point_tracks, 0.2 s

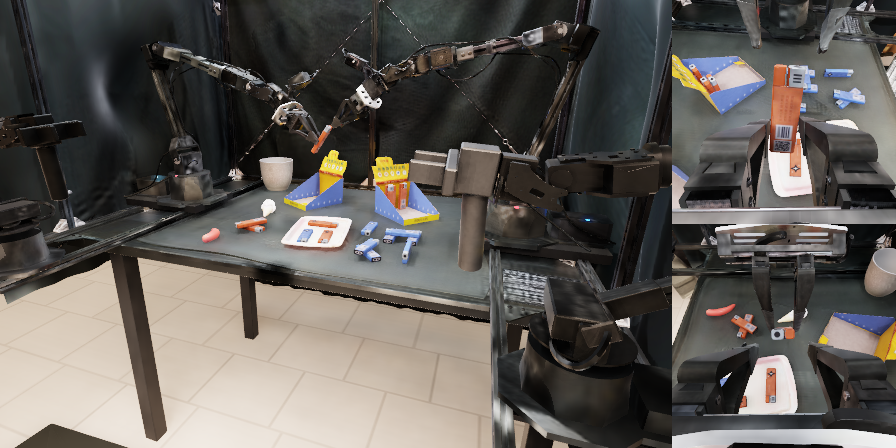R 8 -259 1012, -77 46 45, 35 -29 89, 45. L -51 -225 1047, 77 63 -8, -30 25 -92, 24. Camera 350, 0 -95 -32
0: (377.2, 95.1, 0.959)
1: (334.6, 124.1, 0.983)
2: (343.3, 122.6, 1.041)
10: (282.7, 112.0, 1.056)
11: (314.0, 140.0, 1.027)
12: (319.8, 139.0, 1.067)

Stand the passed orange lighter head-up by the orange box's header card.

0: (377.3, 95.1, 0.959)
1: (334.7, 124.1, 0.983)
2: (343.5, 122.5, 1.042)
10: (286.8, 108.8, 1.049)
11: (319.8, 137.0, 1.030)
12: (322.4, 136.7, 1.049)
